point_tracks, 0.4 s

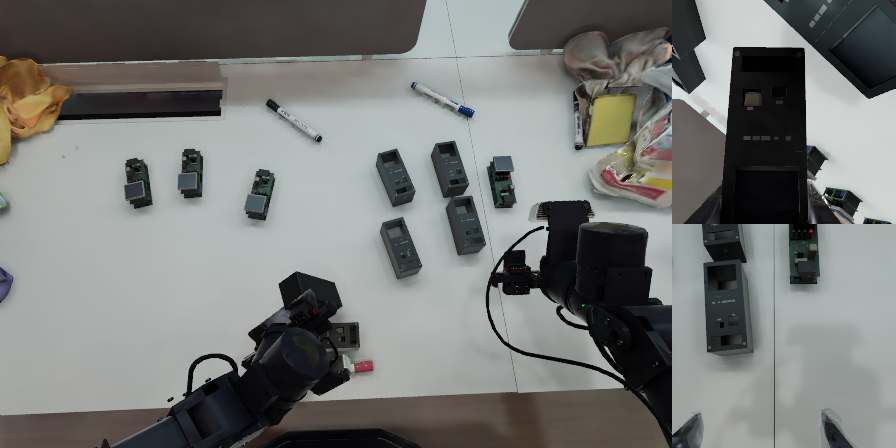R 288 51 645, -3 -22 97, 100 -3 2, 57. L -54 116 645, 16 -44 88, -74 54 40, 39. Camera 756, 1 -38 -93
0: (577.0, 288.8, 0.528)
1: (505.4, 259.7, 0.644)
2: (557.1, 258.0, 0.645)
10: (276.6, 360.8, 0.538)
11: (285.5, 311.9, 0.656)
12: (313.9, 293.0, 0.633)

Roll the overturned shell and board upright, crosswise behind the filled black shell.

0: (576.9, 288.9, 0.528)
1: (505.2, 259.8, 0.644)
2: (557.1, 258.1, 0.646)
10: (297.3, 358.3, 0.563)
11: (320.2, 305.9, 0.671)
12: (328.4, 299.4, 0.661)
